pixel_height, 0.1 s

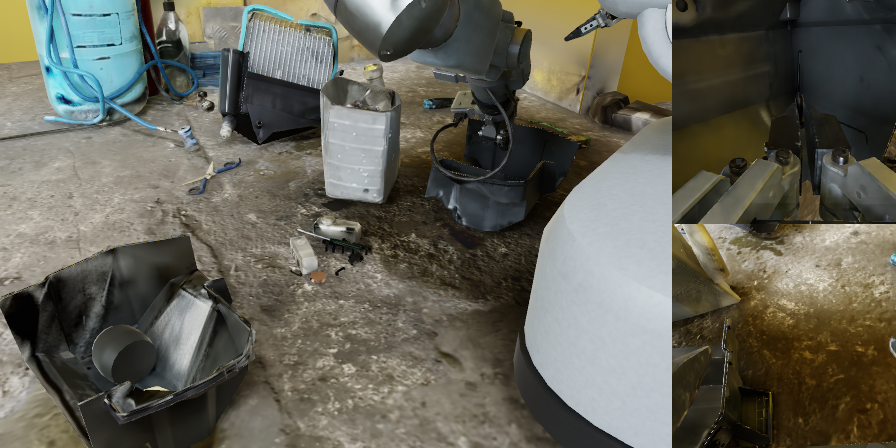R 449 241 1178, -69 60 40, 51 2 86, 101. L 311 411 1037, 34 76 56, 42 -65 63, 5. Camera 527, 0 48 87, 100 0 0

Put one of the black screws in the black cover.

R571036287 L507160089498500501495
